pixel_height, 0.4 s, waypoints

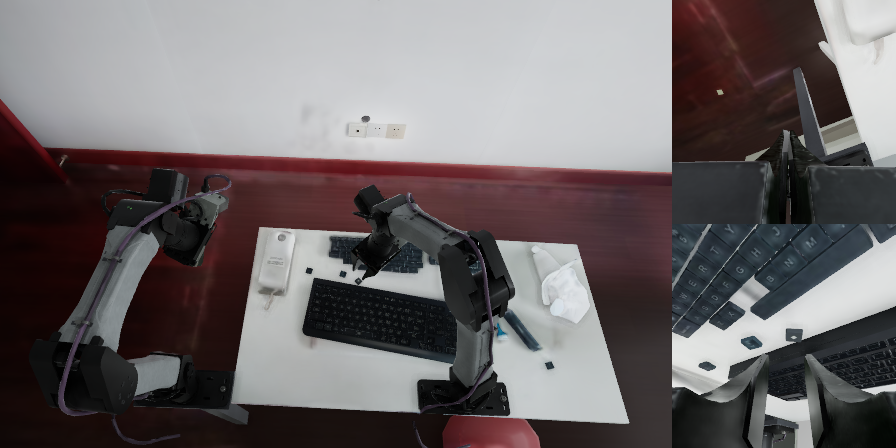R 89 944 421, -10 100 -1, 68 6 -73, 29. L -279 807 383, 18 94 29, 88 -2 -47, 0. Camera 988, 2 86 51, 100 -2 0

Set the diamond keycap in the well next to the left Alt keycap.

R362270044500500500501 L198259180500499502500
